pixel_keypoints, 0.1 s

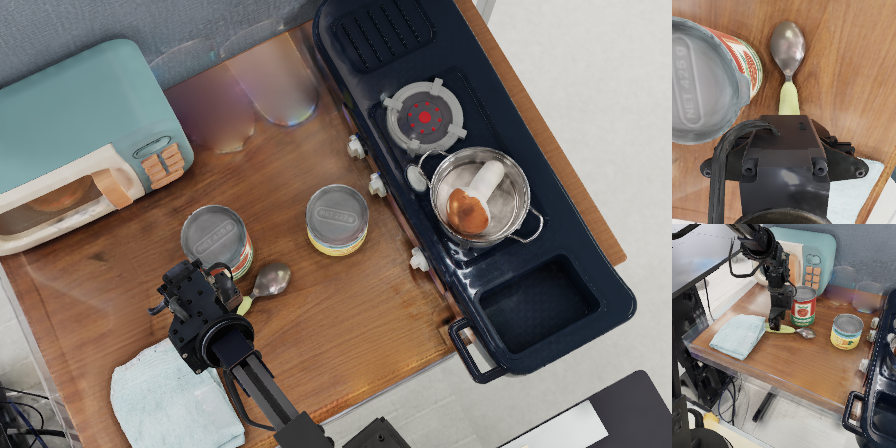R -126 96 967, -1 23 97, 64 75 -17, 38. Camera 992, 0 -23 -97

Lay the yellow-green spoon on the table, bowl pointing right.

R365616510363608509400679508
